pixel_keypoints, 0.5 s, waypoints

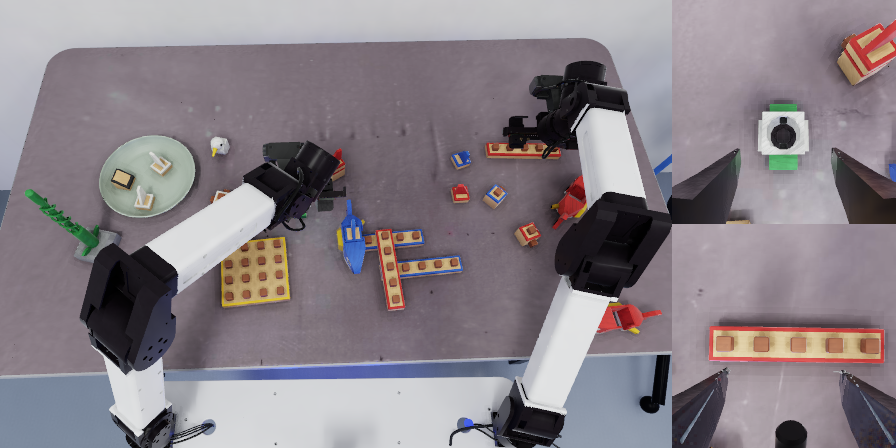R 400 -170 937, -1 3 100, 100 2 1, 69. L -72 -55 875, -3 -10 99, 100 -5 3, 56. Camera 866, 1 -41 -91

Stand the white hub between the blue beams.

R723355500671376500717376500 L459461552481456544446458545
